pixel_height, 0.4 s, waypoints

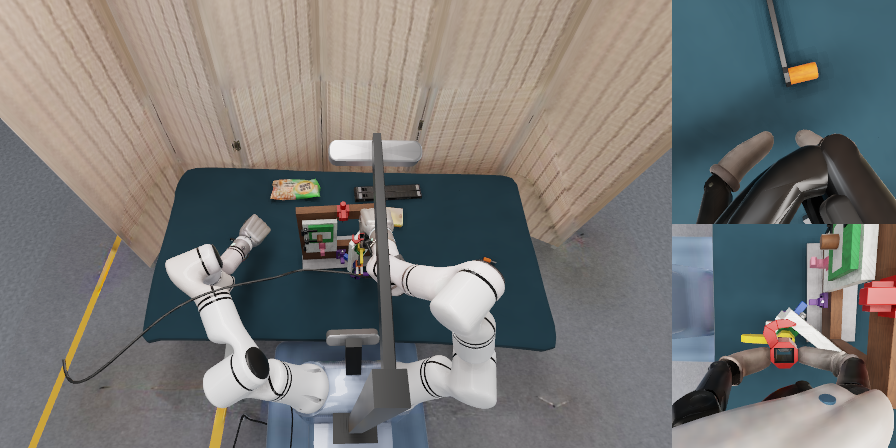R 80 926 506, -16 99 -2, -4 2 100, 21, tips 14 95 117, 4 118 150, -8 78 94, -25 82 77, -43 76 77. L -282 1164 626, -6 100 2, 55 1 84, 18, tips 17 96 113, 44 114 140, 34 75 79, 51 74 70, 61 80 51. Camera 1255, 0 86 51, 100 0 0

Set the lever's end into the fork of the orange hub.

R363238330500500500479t500500500i500500500l500500500 L243239039498474501506t500500500i500499500
